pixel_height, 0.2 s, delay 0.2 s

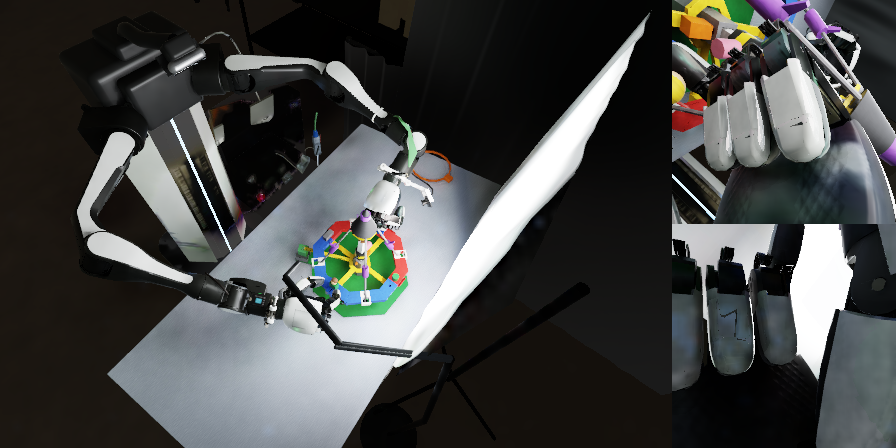R -20 884 367, 63 -2 78, -78 -3 62, 33, tips 39 97 68, 40 39 73, 23 74 8, 39 72 -5, 53 72 -17. L 149 881 564, -13 99 9, -61 -1 -79, 14, tips 31 -93 69, 31 -52 72, 20 -74 9, 32 -73 -5, 47 -73 -20. Camera 1024, 0 84 54, 100 0 0

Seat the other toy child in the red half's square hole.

R328288140500500500505t500500500i500500500 L387224140500500500486t500500500r500500500
